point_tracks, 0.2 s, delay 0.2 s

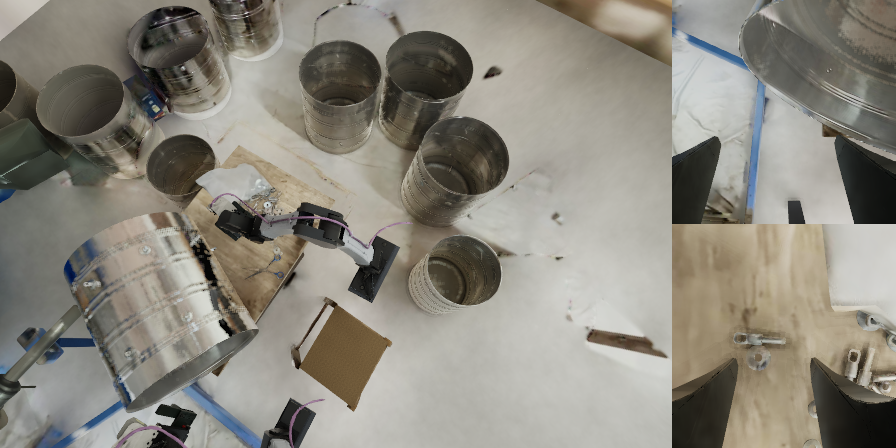R -369 -3 1360, -62 -24 75, 58 -78 23, 55. L -425 489 914, -72 -22 65, 49 -83 26, 87. Camera 1324, 0 -30 -95
0: (249.3, 231.6, 1.271)
1: (227.9, 231.2, 1.352)
2: (241.2, 215.1, 1.369)
10: (184.5, 455.2, 0.835)
11: (175.3, 403.5, 0.928)
12: (148.3, 446.0, 0.900)

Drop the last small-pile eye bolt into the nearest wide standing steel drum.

0: (246.5, 230.0, 1.256)
1: (223.8, 228.2, 1.333)
2: (238.0, 212.0, 1.351)
10: (184.5, 455.2, 0.835)
11: (175.3, 403.5, 0.928)
12: (148.3, 446.1, 0.900)
